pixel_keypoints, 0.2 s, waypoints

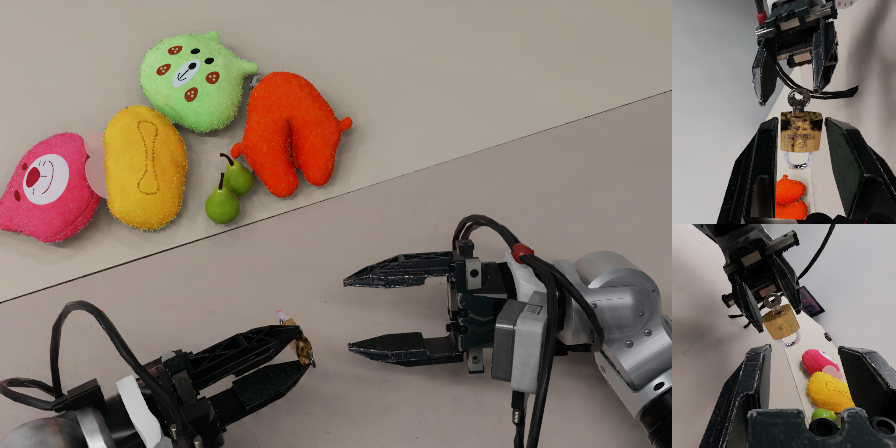R 17 60 613, -100 7 -4, -6 -96 -27, 40. L -30 84 606, 88 -40 26, 17 76 62, 24. Camera 682, 0 -47 -88

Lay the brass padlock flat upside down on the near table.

R697605506529710518516593495 L276812511457730482451697508
